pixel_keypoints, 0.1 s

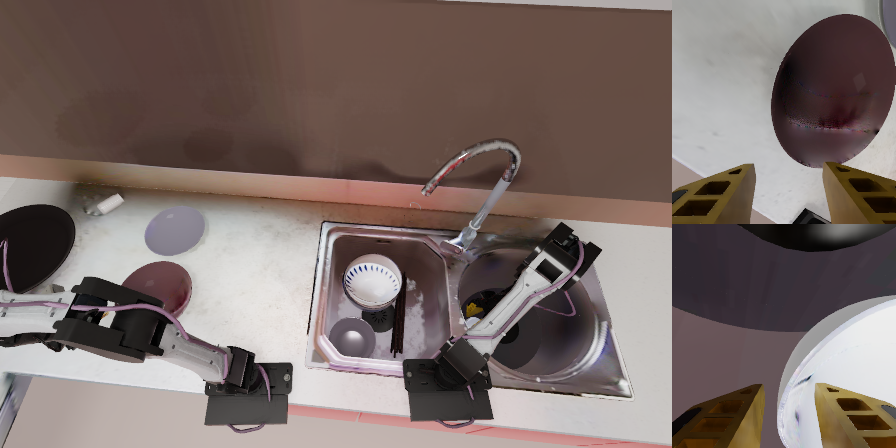R 408 286 1102, -52 59 61, 23 79 -57, 30. L -526 213 813, 16 17 97, 60 -80 4, 40. Camera 1145, -1 -54 -84

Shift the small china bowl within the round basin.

R668615500634633498639653502 L205649474263624480245657478
